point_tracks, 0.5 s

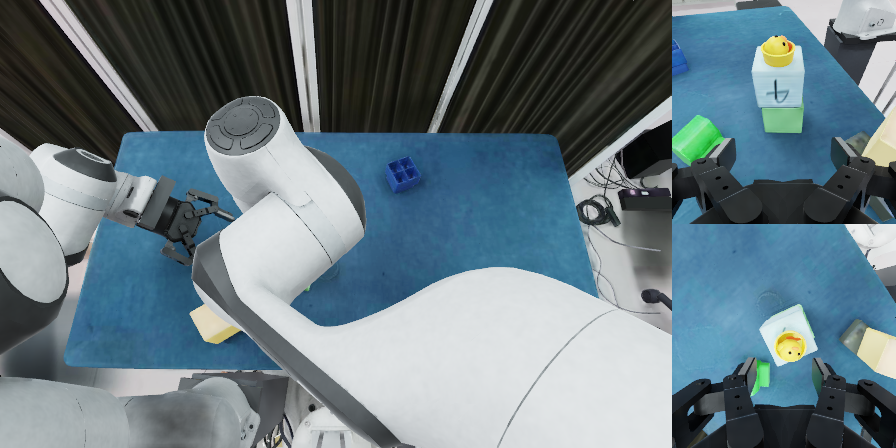R -81 18 648, 1 33 95, -64 73 -25, 50. L -231 31 769, 79 40 46, -25 90 -35, 85. Camera 870, 0 -36 -93
0: (278.2, 208.7, 0.534)
1: (302.5, 219.4, 0.656)
2: (275.2, 249.5, 0.639)
10: (163.5, 215.0, 0.714)
11: (213.1, 263.4, 0.751)
12: (231.5, 216.3, 0.788)

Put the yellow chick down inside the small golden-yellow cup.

0: (275.9, 207.1, 0.534)
1: (299.6, 220.6, 0.656)
2: (272.5, 250.6, 0.636)
10: (163.6, 215.0, 0.714)
11: (213.2, 263.3, 0.751)
12: (231.5, 216.3, 0.788)
